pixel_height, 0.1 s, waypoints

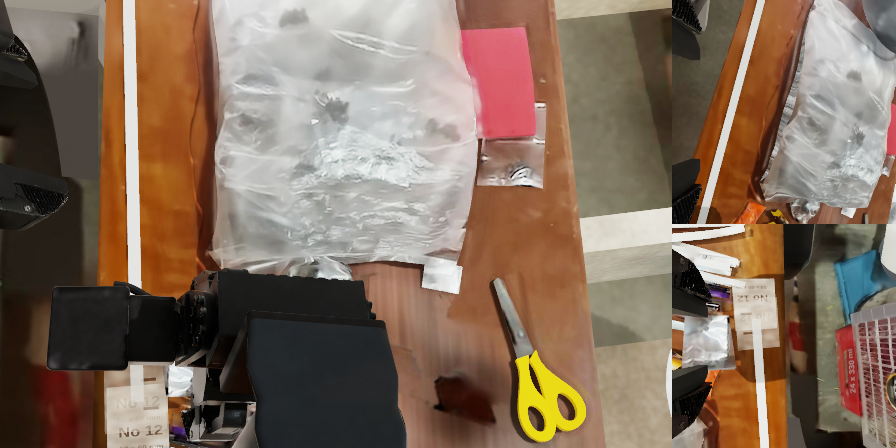R -106 866 129, -32 95 4, 0 -5 100, 45. L -217 826 301, 49 85 16, 32 0 -95, 82. Camera 917, 0 96 27, 100 0 0

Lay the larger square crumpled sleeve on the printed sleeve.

R160382045499504500489 L057137091500499500500
